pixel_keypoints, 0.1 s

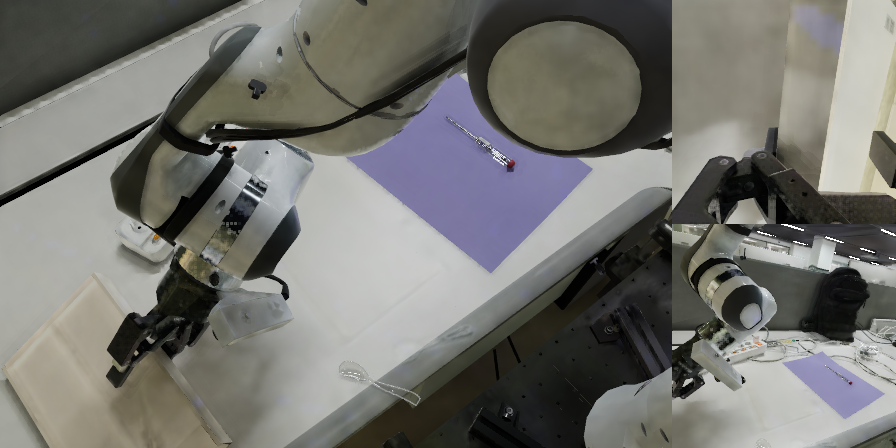R -246 183 802, -56 78 27, -43 1 -90, 70. Camera 872, 0 -49 -87

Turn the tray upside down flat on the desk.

R356619536340708542287736545
